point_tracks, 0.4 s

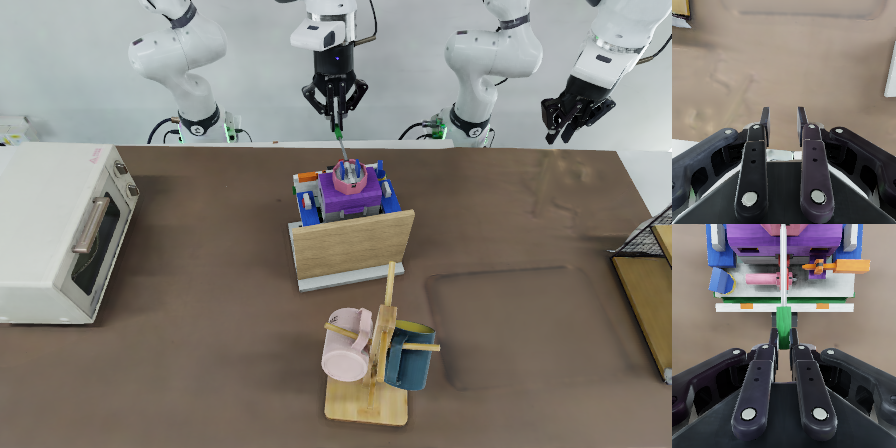R 1 -206 869, 4 77 63, -98 16 -13, 12. L 443 -175 835, -2 58 81, -99 9 -9, 28. Camera 884, 2 -58 -81
0: (334.0, 65.9, 0.793)
1: (343.9, 123.5, 0.872)
2: (328.8, 125.4, 0.867)
10: (589.6, 85.1, 0.737)
11: (547.1, 137.1, 0.833)
12: (570.0, 135.5, 0.837)

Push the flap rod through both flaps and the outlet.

0: (334.2, 68.5, 0.788)
1: (341.0, 126.6, 0.865)
2: (331.5, 127.8, 0.863)
10: (589.7, 85.0, 0.737)
11: (547.2, 137.1, 0.833)
12: (569.9, 135.4, 0.837)
